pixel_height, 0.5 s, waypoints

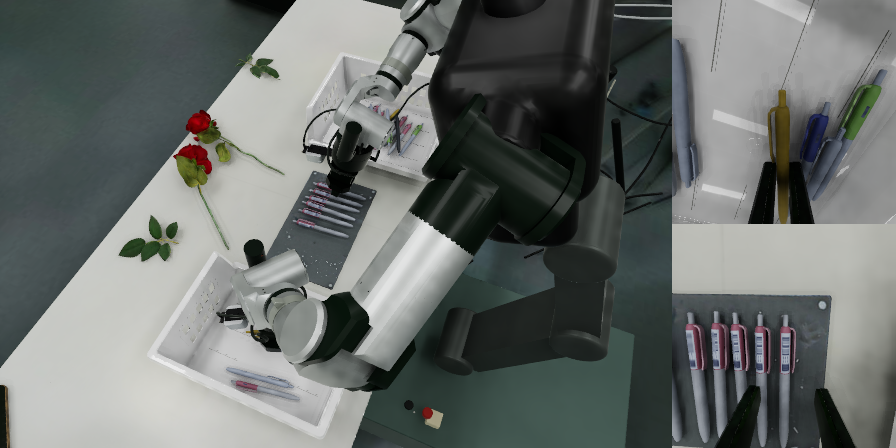R 15 973 763, -19 98 8, 37 0 93, 46. L -111 974 369, 0 100 0, 4 0 100, 10. Camera 1007, 0 84 55, 100 0 0

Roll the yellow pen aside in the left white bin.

R341184034500500500501 L282332031500500500515
